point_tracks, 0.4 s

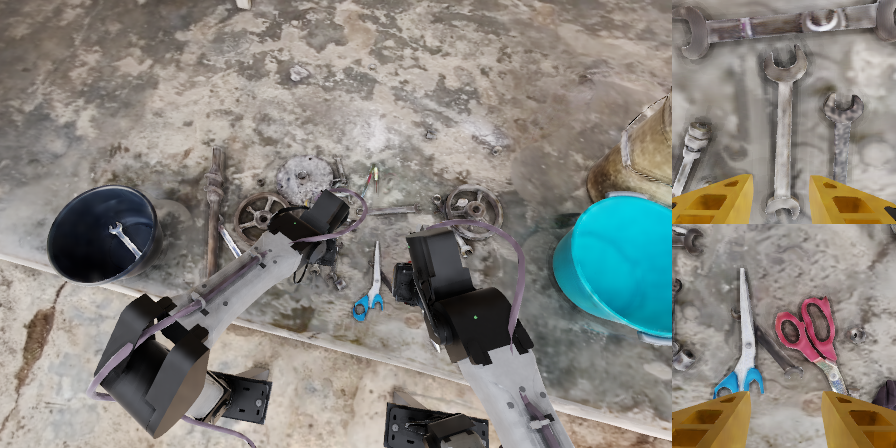R 149 100 587, 2 -4 100, 99 11 -2, 35. L -43 56 724, 6 12 99, 97 21 -8, 27. Camera 753, 0 -35 -94
0: (433.4, 293.5, 0.467)
1: (400.5, 275.4, 0.588)
2: (429.5, 278.7, 0.587)
10: (310.2, 245.3, 0.606)
11: (327.3, 250.3, 0.722)
12: (307.6, 246.0, 0.726)

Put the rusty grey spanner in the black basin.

0: (433.3, 293.5, 0.467)
1: (400.5, 275.4, 0.588)
2: (429.4, 278.7, 0.587)
10: (310.9, 246.6, 0.617)
11: (327.8, 251.5, 0.734)
12: (308.2, 247.2, 0.738)
